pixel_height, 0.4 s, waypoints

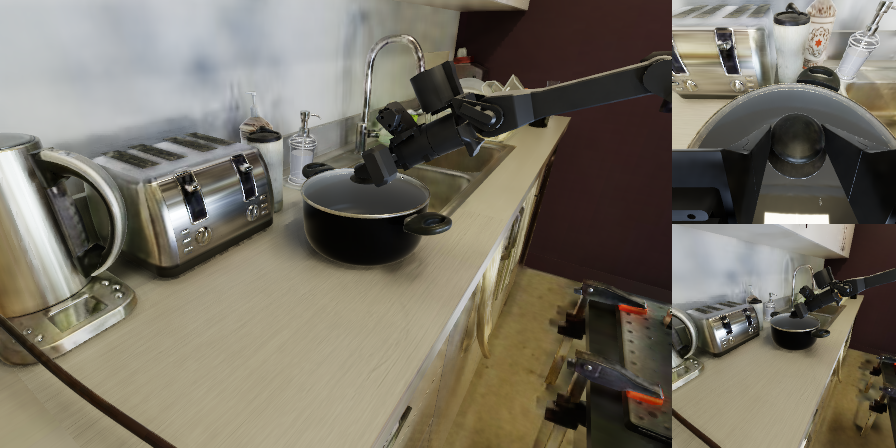R 59 225 670, -73 51 46, 53 1 84, 42. Camera 376, 1 45 89, 100 -1 0

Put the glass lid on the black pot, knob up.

R366169151500500500544
